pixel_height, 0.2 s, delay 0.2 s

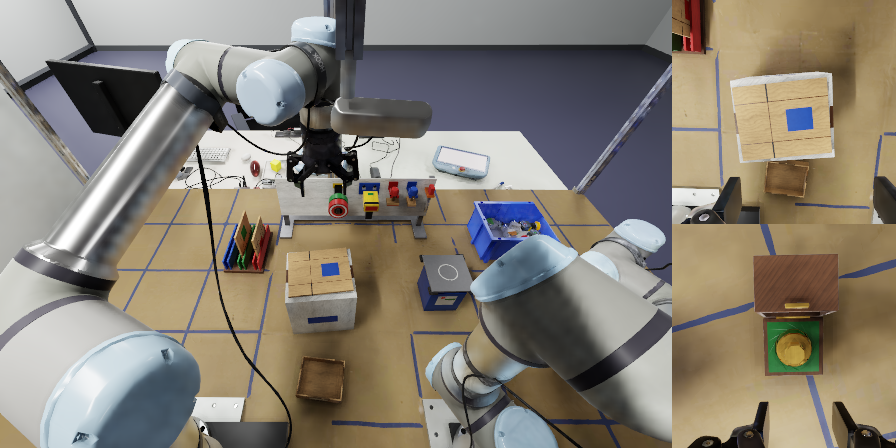R 631 767 395, 0 100 0, -28 0 -96, 48. L -28 430 493, 0 100 0, 100 0 4, 87. Camera 926, 0 73 68, 100 0 0

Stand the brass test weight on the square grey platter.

R558314119500501500500 L324194496500500500501
